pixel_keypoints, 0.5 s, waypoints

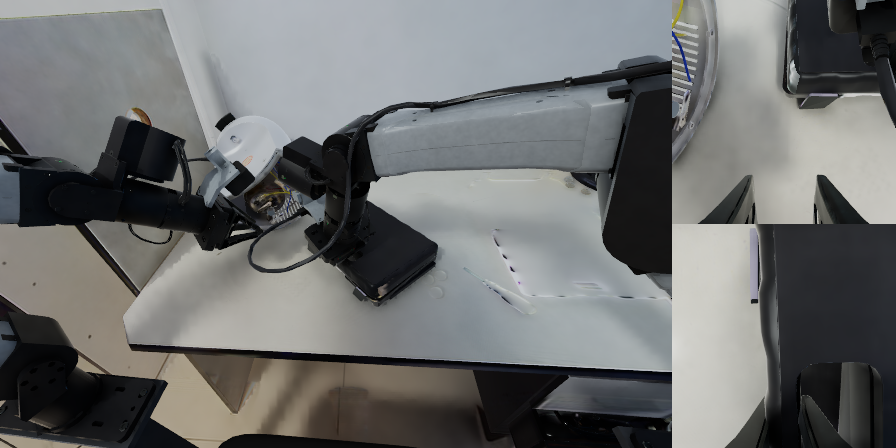R 0 63 503, -8 61 79, 80 -44 42, 14. L -150 4 478, 64 19 75, 61 47 -64, 30. Camera 413, -6 -77 -64

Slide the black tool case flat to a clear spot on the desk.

R504491488493557493501550482 L344481500421513504411495497
